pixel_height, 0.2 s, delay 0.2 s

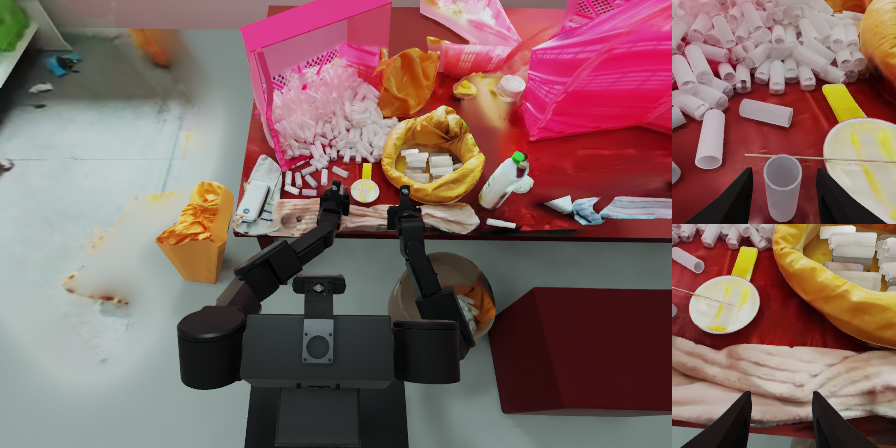R 205 1072 642, -5 65 76, 100 0 6, 38. L 18 1147 766, 21 31 93, 98 0 -22, 39. Camera 1198, 0 88 48, 100 0 0

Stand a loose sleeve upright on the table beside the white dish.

R399210126500500500501 L339190068500500499501
